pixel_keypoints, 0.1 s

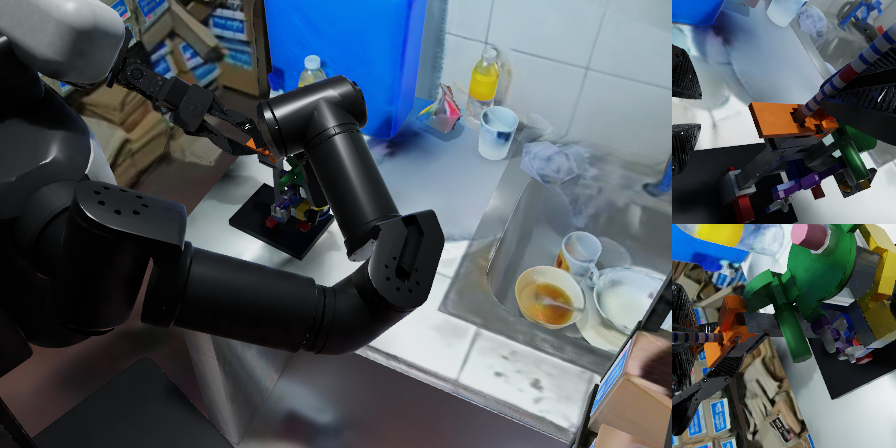R -121 -151 1252, -34 -1 94, -88 36 -31, 7. L -152 -149 1358, 81 45 38, -47 88 -4, 17. Camera 1068, 0 -65 -76

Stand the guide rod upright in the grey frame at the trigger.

R439365495435371497424374501 L365335500414398500426368500
